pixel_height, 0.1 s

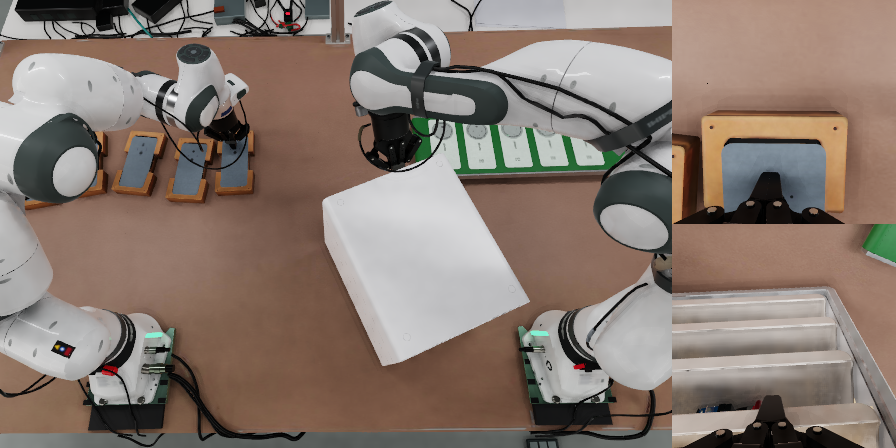R 124 812 417, 19 87 -45, 92 -1 39, 0. L -317 1006 625, -1 100 0, 100 1 5, 1. Camera 1047, -2 94 35, 100 2 0

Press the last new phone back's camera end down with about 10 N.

R398178229499499500501 L235146029501500499499
